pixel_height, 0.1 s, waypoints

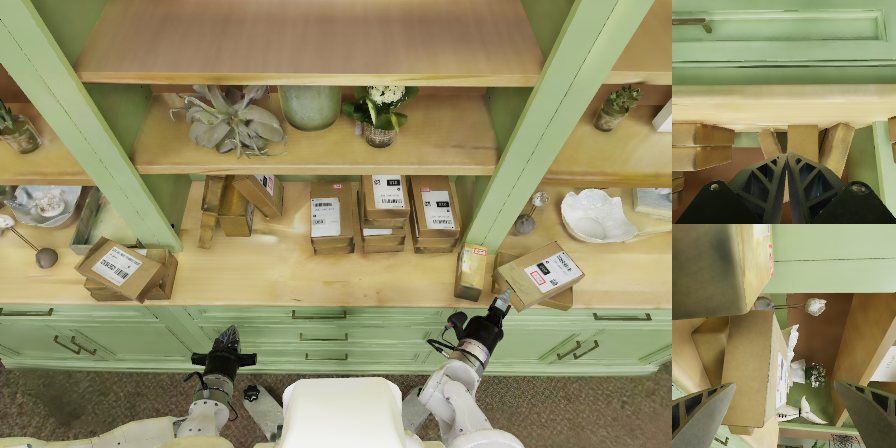R 403 974 400, 60 12 79, 6 -99 11, 73. L -265 1013 349, 1 40 91, -100 -1 2, 0. Camera 1085, -1 84 54, 100 1 0

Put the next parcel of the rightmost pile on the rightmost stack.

R506306097502505499501 L232328073
